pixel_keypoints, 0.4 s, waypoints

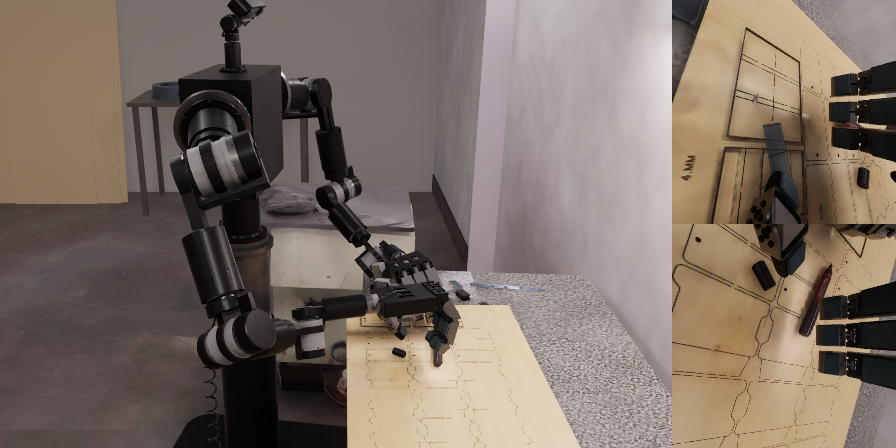R 188 267 1589, 4 94 35, -92 -10 38, 47, tips -112 -62 133, -113 -117 135, -88 -135 134, -64 -153 127. L 189 243 1761, 18 97 16, 73 -2 -69, 71, tips -110 59 136, -128 137 136, -103 156 136, -78 174 128. Base. Camera 875, 0 -94 -34

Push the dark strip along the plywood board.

R597608492613675497586676487t500500500i501501500m500501500r500500500 L567575495588641499561639493t500500500i500499500m501499500 B500500501
